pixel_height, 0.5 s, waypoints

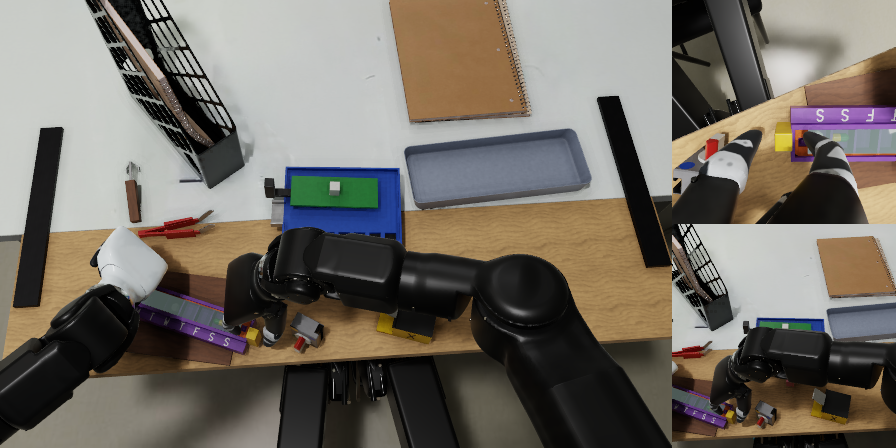R -116 854 230, -6 98 -17, -95 0 32, 34, tips 8 44 211, 14 93 203, -3 54 137, -25 64 135, -47 75 135. L -282 852 298, -16 99 6, 32 0 95, 33, tips 7 48 189, 16 133 185, 25 88 133, 47 95 126, 69 106 120. Camera 891, 0 91 42, 100 0 0

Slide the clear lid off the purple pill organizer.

R252338034501499500475t498511499i499494499 L138289038500500499477t501510503i500494499
